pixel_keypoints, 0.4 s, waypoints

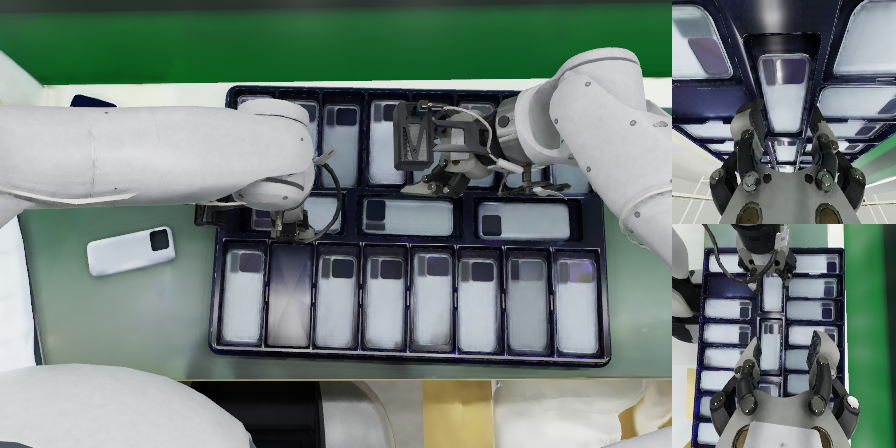R 89 -77 758, -69 14 71, 0 -98 19, 67. L -57 -23 866, 4 20 98, 4 -98 20, 59. Camera 900, -3 -19 -98

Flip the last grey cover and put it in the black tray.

R653375500571462499569358501 L441438456453428463452516461
